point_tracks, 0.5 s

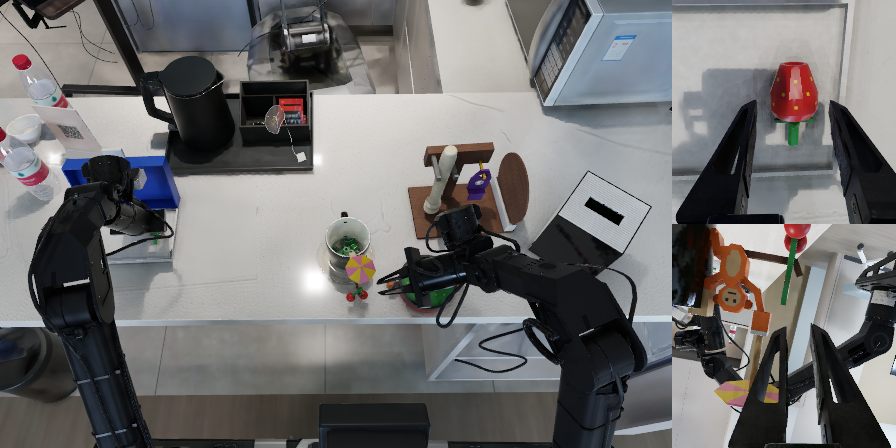R 88 113 865, -84 28 46, 18 95 -26, 14. L -386 8 995, 3 18 98, 100 -6 -2, 41. Camera 918, 0 -48 -88
0: (446.7, 270.2, 0.810)
1: (382.4, 276.7, 0.869)
2: (386.2, 295.2, 0.860)
10: (125.3, 216.8, 0.877)
11: (166.4, 226.8, 0.995)
12: (137.5, 228.5, 0.996)

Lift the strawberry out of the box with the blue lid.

0: (446.8, 270.1, 0.810)
1: (382.4, 276.6, 0.870)
2: (386.3, 295.2, 0.861)
10: (130.5, 218.6, 0.893)
11: (170.2, 228.6, 1.010)
12: (141.4, 230.1, 1.011)
